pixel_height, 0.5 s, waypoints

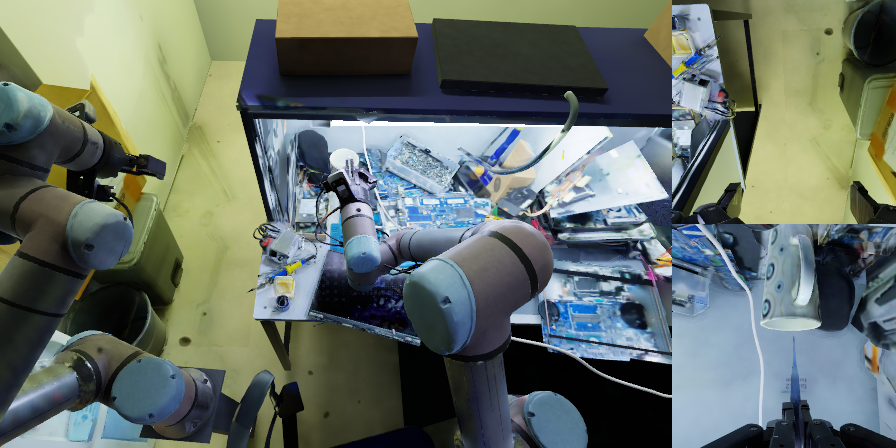R 49 741 661, -7 14 99, -100 1 -7, 7. L -389 578 488, 2 89 46, -100 -1 6, 87. Camera 992, 2 84 54, 100 -2 0

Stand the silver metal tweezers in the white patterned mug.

R348152234484500499499
